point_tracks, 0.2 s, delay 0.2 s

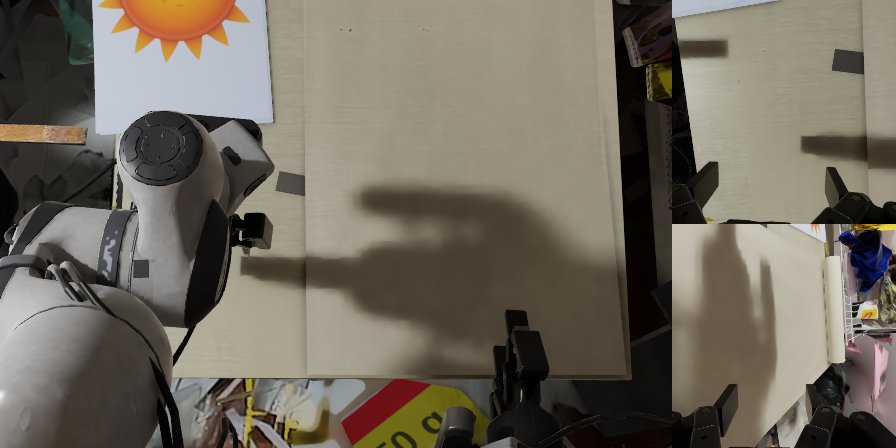R 186 120 1185, -1 -73 68, 10 -68 -72, 60. L -145 19 1242, 0 23 97, 100 9 -2, 88. Camera 1309, 0 -23 -97
0: (523.6, 432.2, 1.103)
1: (501.3, 358.2, 1.214)
2: (517.5, 313.0, 1.156)
10: (194.1, 215.5, 1.125)
11: (255.1, 245.8, 1.241)
12: (159.9, 236.6, 1.243)

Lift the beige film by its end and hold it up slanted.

0: (515.0, 492.2, 1.131)
1: (499.6, 408.2, 1.237)
2: (509.8, 370.6, 1.175)
10: (194.2, 215.5, 1.125)
11: (255.1, 245.7, 1.241)
12: (159.9, 236.6, 1.243)
